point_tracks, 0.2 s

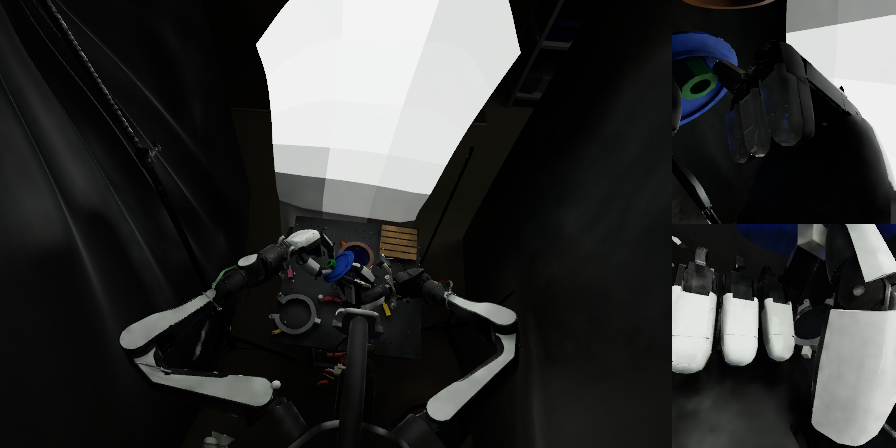R 15 131 1067, -74 -54 41, 67 -67 33, 9, tips 39 89 66, 41 54 70, 22 74 4, 36 74 -10, 49 73 -28. L -19 118 1076, 84 50 19, 29 -73 62, 27, tips 24 -97 84, 23 -42 85, 23 -73 23, 40 -70 13, 57 -68 2. Camera 1168, 3 -56 -83
0: (373.4, 294.7, 1.018)
1: (337.8, 272.8, 1.063)
2: (344.5, 265.7, 1.072)
3: (0.039, 0.089, 0.066)
4: (0.041, 0.054, 0.070)
5: (0.022, 0.074, 0.004)
6: (0.036, 0.074, -0.010)
7: (0.049, 0.073, -0.028)
10: (294.1, 244.2, 1.052)
11: (332.0, 258.0, 1.090)
12: (327.2, 270.9, 1.061)
13: (0.024, -0.097, 0.084)
14: (0.023, -0.042, 0.085)
15: (0.023, -0.073, 0.023)
16: (0.040, -0.070, 0.013)
17: (0.057, -0.068, 0.002)

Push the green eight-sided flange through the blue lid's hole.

0: (374.2, 295.7, 1.021)
1: (339.7, 272.9, 1.067)
2: (344.2, 268.0, 1.074)
3: (0.040, 0.089, 0.065)
10: (294.3, 244.2, 1.052)
11: (332.5, 257.2, 1.092)
12: (326.9, 271.9, 1.059)
13: (0.023, -0.097, 0.084)
